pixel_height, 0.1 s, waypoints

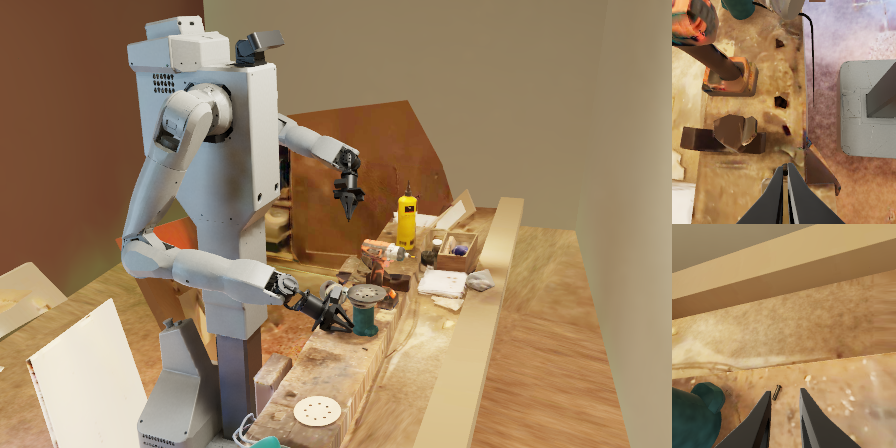R 37 853 1500, 86 51 -8, -28 33 -90, 18. L 44 708 2024, -3 78 -62, -94 18 27, 3. Camera 944, 0 34 94, 100 0 0

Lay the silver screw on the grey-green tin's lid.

R353330075503515506501 L349215230514503491497
